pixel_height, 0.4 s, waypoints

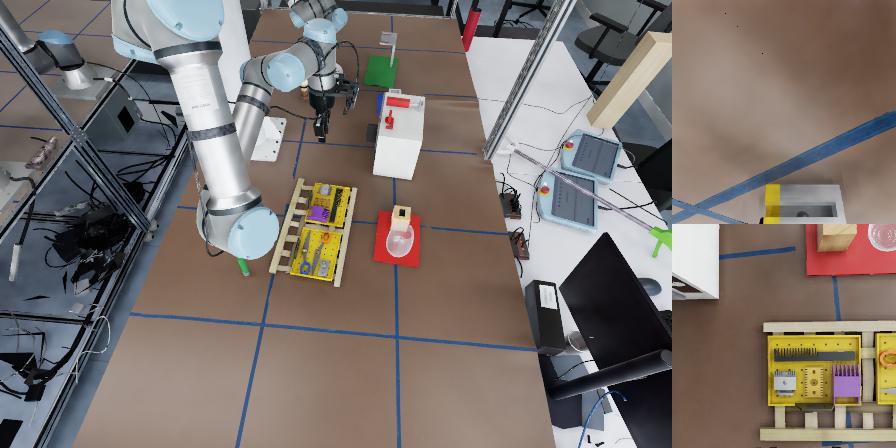R -29 712 830, 1 100 0, -18 0 -98, 39. L -121 994 1880, -49 71 51, -72 0 -69, 43. Camera 1014, 1 82 57, 100 -1 0

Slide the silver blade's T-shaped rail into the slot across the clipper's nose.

R324136295500487501515 L312043036499500500460
